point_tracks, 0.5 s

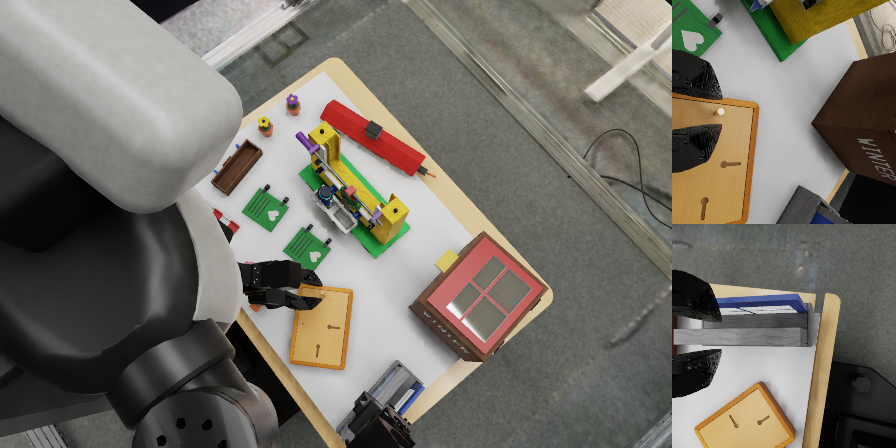R 75 334 918, 7 14 99, -73 -66 15, 27. L -39 143 1073, 67 21 71, -3 96 -26, 24. Camera 1142, 0 -25 -97
0: (378.4, 426.1, 0.800)
1: (387.6, 419.2, 0.915)
2: (367.9, 400.2, 0.922)
10: (274.5, 284.7, 0.988)
11: (317.1, 302.5, 1.068)
12: (317.9, 281.7, 1.079)

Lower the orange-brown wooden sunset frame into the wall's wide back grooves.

0: (378.2, 426.1, 0.800)
1: (387.3, 419.1, 0.915)
2: (367.8, 400.3, 0.922)
10: (279.0, 285.7, 0.998)
11: (320.8, 303.0, 1.078)
12: (321.5, 283.1, 1.089)
